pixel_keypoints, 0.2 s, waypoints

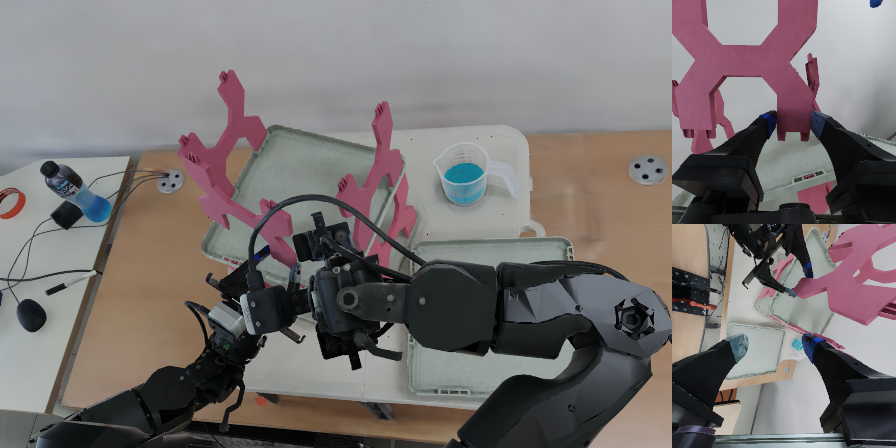R -9 75 705, -13 8 99, -25 -97 4, 66. L -74 47 832, 49 -87 -11, 83 50 -24, 41. Camera 993, -23 -46 -86

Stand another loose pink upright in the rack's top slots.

R496610536494671523474564533 L422674504456562507444554498
